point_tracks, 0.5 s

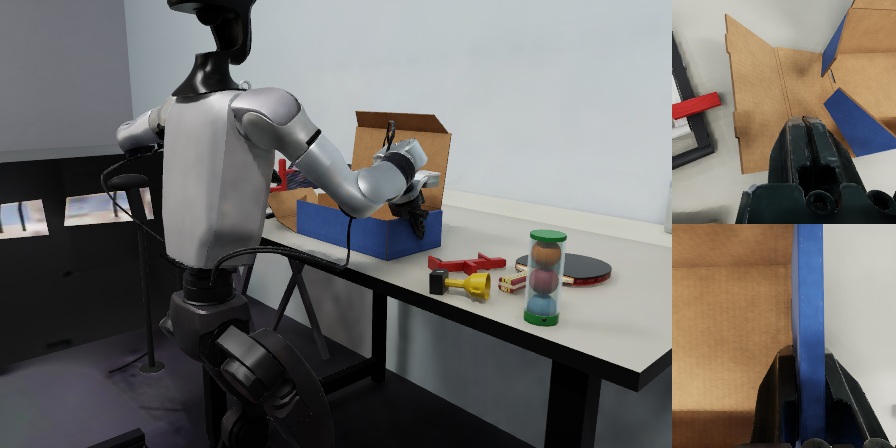R 161 20 1135, 35 79 51, 66 18 -73, 9. L -137 -102 1352, 73 54 41, 49 0 -87, 0. Camera 317, 0 -97 -23
0: (400.2, 184.4, 1.074)
1: (412.4, 232.9, 1.146)
2: (423.4, 235.8, 1.125)
10: (236.4, 150.1, 1.304)
11: (279.2, 180.2, 1.344)
12: (275.8, 180.8, 1.361)

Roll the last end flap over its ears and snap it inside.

0: (400.1, 184.3, 1.074)
1: (414.0, 233.3, 1.143)
2: (421.7, 235.3, 1.128)
10: (227.1, 150.4, 1.356)
11: (269.9, 177.2, 1.397)
12: (265.9, 179.5, 1.413)
